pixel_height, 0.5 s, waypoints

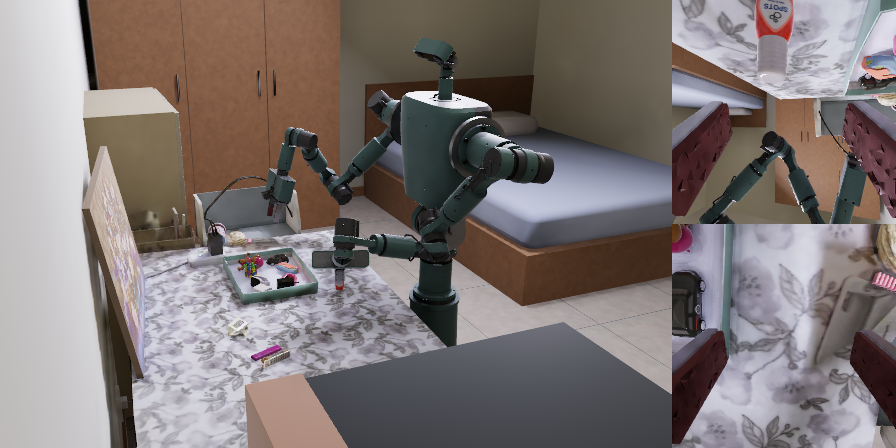R -212 738 2109, -23 97 -10, -40 0 92, 57. L 5 764 1762, -5 47 88, -100 0 -6, 50. Camera 872, 0 34 94, 100 0 0

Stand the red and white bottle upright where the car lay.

R273215134500500500499 L311285168467410501501
